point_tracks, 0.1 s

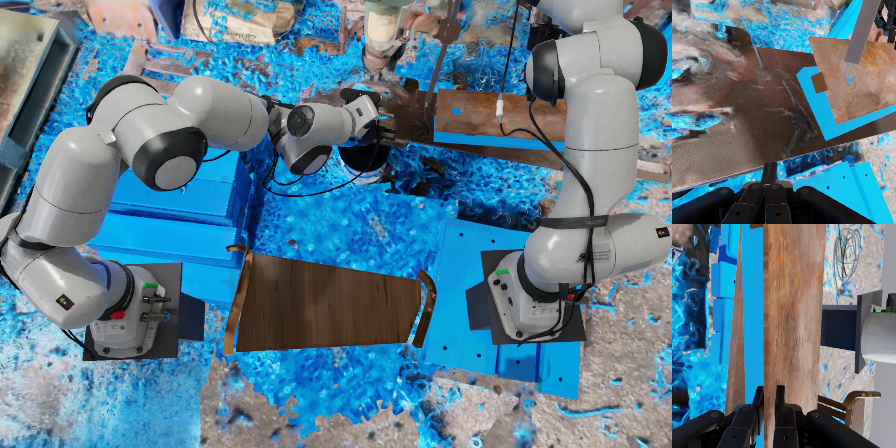R 530 -349 1253, -8 92 38, -5 37 -93, 13. L 148 -242 1233, 64 -8 76, 75 28 -60, 0. Camera 1163, 0 -28 -96
0: (540.9, 49.3, 1.207)
1: (528.2, 95.4, 1.268)
2: (532.3, 96.8, 1.237)
10: (364.4, 130.5, 1.141)
11: (394.1, 134.6, 1.227)
12: (388.0, 133.4, 1.239)

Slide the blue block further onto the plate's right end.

0: (540.0, 46.1, 1.217)
1: (528.5, 92.4, 1.271)
2: (531.0, 93.1, 1.252)
10: (364.5, 130.4, 1.141)
11: (394.1, 134.5, 1.227)
12: (388.1, 133.3, 1.239)
